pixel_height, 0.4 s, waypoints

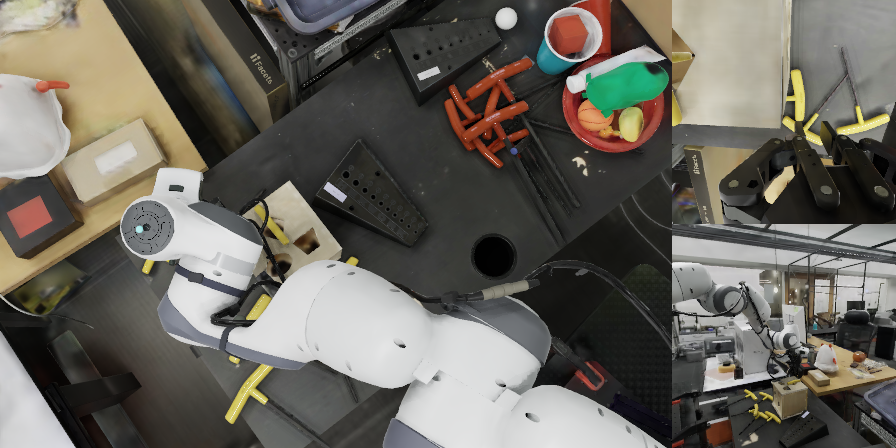R -215 1298 168, 2 99 12, -79 9 -61, 25. Camera 1387, 1 99 14, 100 -1 0

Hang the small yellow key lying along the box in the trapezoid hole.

R208230016505497501501
